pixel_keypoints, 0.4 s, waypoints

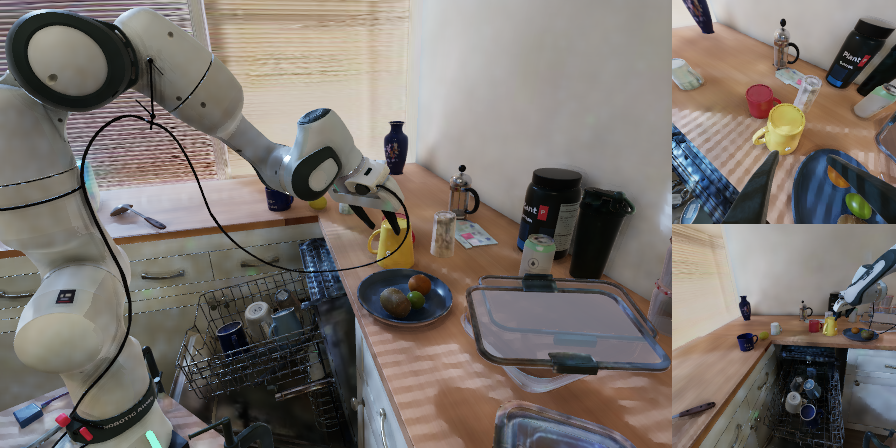R 120 10 908, 47 64 61, 69 16 -70, 70. Camera 517, -4 -91 -40

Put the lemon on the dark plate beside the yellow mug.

R507432608508476600540470629
